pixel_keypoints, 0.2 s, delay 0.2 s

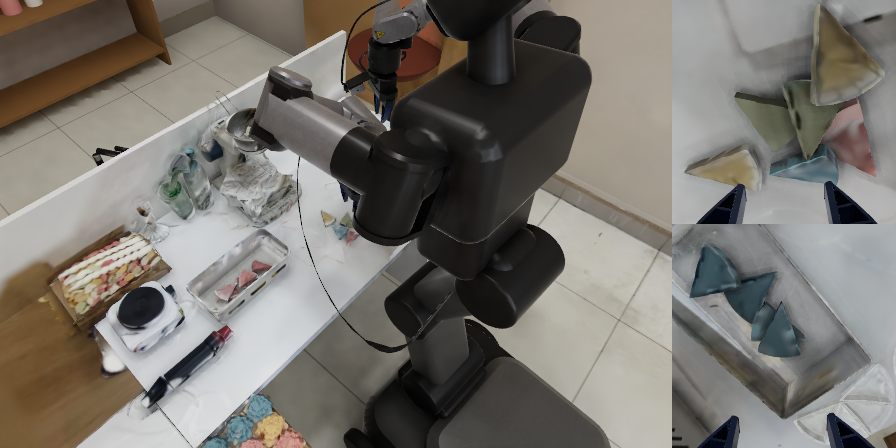R 135 -327 1358, 0 64 77, -29 -74 61, 42. L 35 -54 1231, -7 62 78, 52 69 -50, 37. Camera 1011, 0 -63 -77

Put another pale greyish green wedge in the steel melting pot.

R548284500548345502541329498 L524438511521492513513472509
